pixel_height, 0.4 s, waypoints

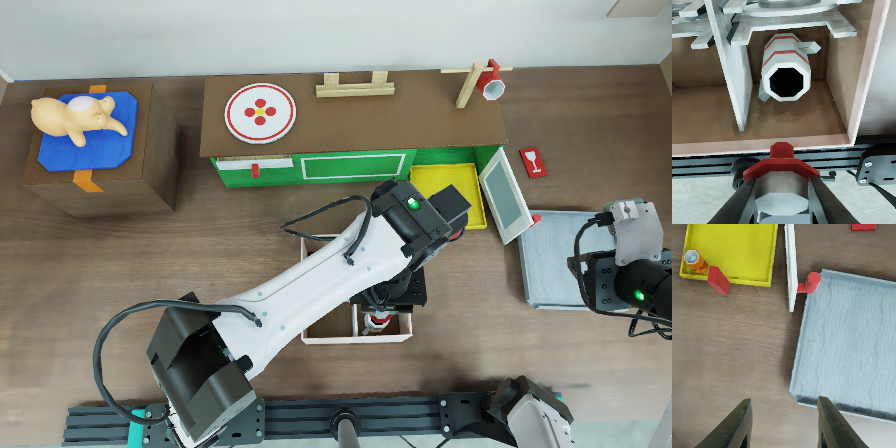R 355 552 148, -7 87 50, 99 0 14, 28. L 72 623 99, 2 97 -25, 100 -2 -2, 23. Camera 791, 0 94 35, 100 0 0

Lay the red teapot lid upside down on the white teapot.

R587263240500500501501 L383307155495493500495
